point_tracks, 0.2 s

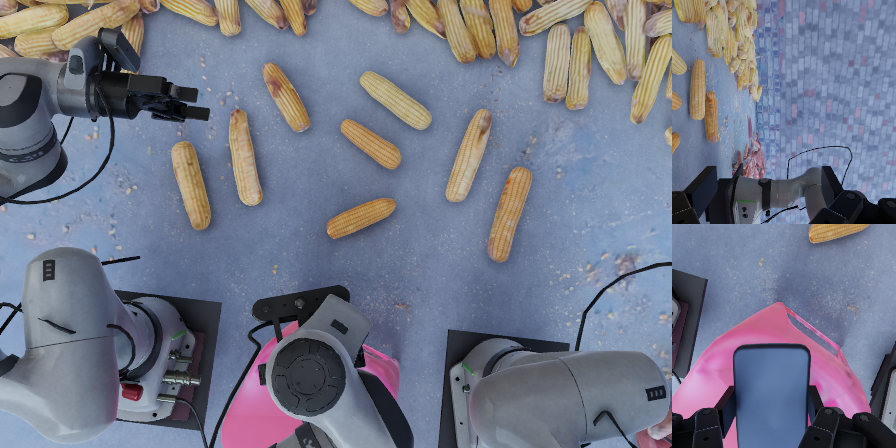R -34 203 908, -2 18 98, 98 -17 5, 61. L -219 -196 1027, 99 12 -1, 0 -15 -99, 86. Camera 1304, 0 -15 -99
0: (311.2, 366.8, 0.790)
1: (285.3, 368.2, 0.906)
2: (339.9, 358.3, 0.910)
10: (131.5, 96.9, 1.028)
11: (196.3, 93.8, 0.975)
12: (209.6, 115.6, 1.079)

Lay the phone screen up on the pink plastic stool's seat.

0: (303.6, 409.1, 0.781)
1: (294.0, 400.0, 0.899)
2: (322.0, 394.6, 0.900)
10: (131.4, 97.0, 1.028)
11: (196.3, 93.7, 0.974)
12: (209.6, 115.6, 1.079)
